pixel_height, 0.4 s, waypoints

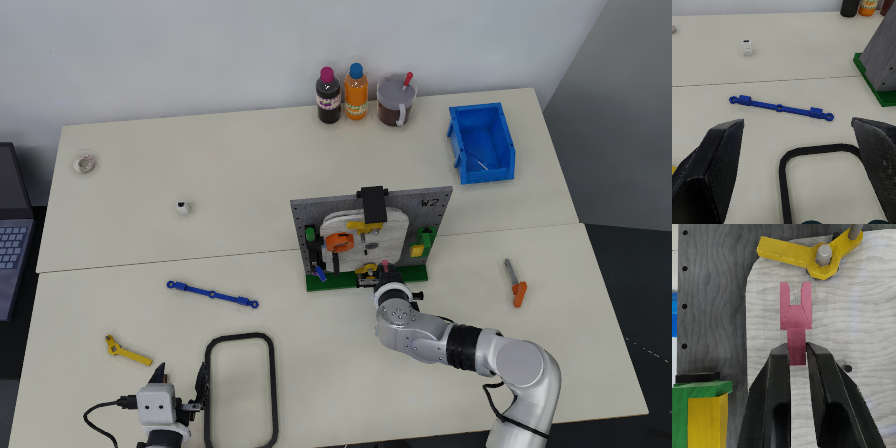R 71 866 336, -4 60 80, -100 -4 -2, 9. L -269 837 150, 0 33 94, 100 -1 0, 61. Camera 1017, -2 90 44, 100 2 0

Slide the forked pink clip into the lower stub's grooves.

R376264149510492497491 L182369180500500500501
